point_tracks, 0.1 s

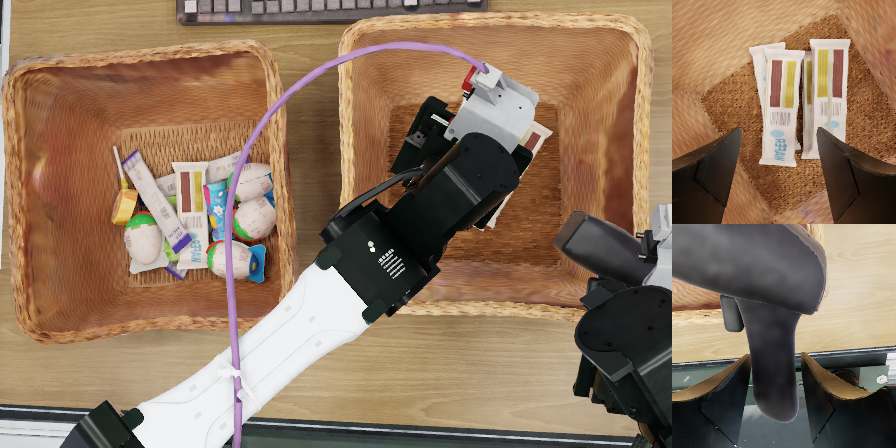R 245 104 592, 13 -37 92, 99 9 -11, 40. L 136 -75 734, 43 -58 69, 85 51 -10, 61. Camera 855, -11 -3 -99
0: (657.7, 431.2, 0.482)
1: (580.9, 338.5, 0.596)
2: (651.5, 346.1, 0.589)
10: (423.7, 219.3, 0.651)
11: (494.2, 174.2, 0.730)
12: (429.0, 136.7, 0.738)

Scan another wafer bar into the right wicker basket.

0: (657.3, 430.6, 0.482)
1: (604.0, 340.7, 0.594)
2: (627.6, 343.2, 0.591)
10: (422.7, 217.4, 0.652)
11: (495.4, 172.6, 0.729)
12: (429.6, 134.4, 0.738)
